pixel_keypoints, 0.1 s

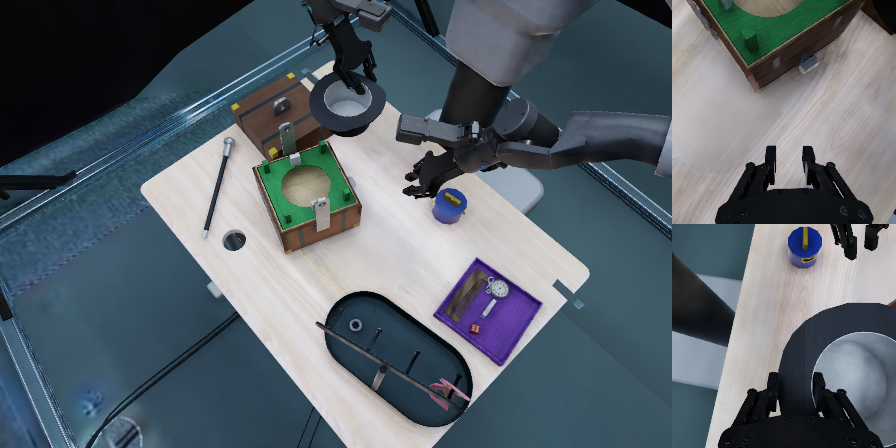R 58 -278 897, 46 67 58, -62 71 -33, 31. L 143 -77 879, -53 25 81, 21 -89 41, 25. Camera 879, 0 -45 -90

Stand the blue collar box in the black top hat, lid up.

R502218472531301465523310477 L630415506587426508580459506
